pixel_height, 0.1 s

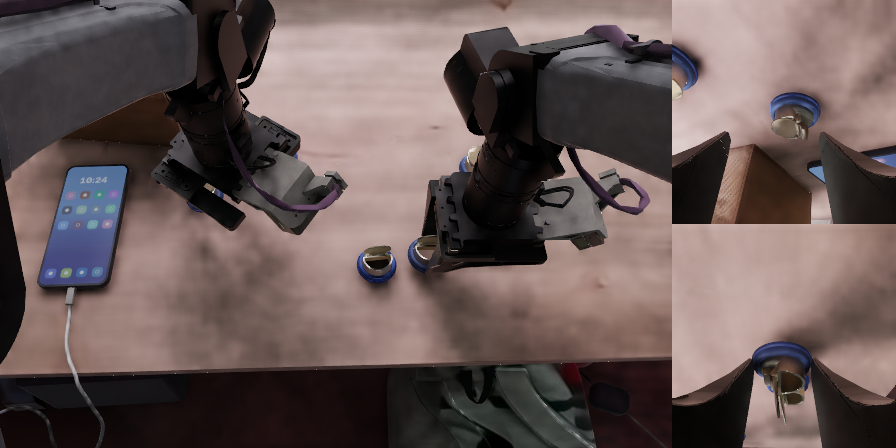R 108 515 279, -2 100 1, 2 1 -100, 42. L -137 499 366, 1 99 12, -55 11 -83, 67. Camera 544, 0 86 52, 100 0 0

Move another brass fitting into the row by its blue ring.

R436258016496499498478 L215174046500500500499
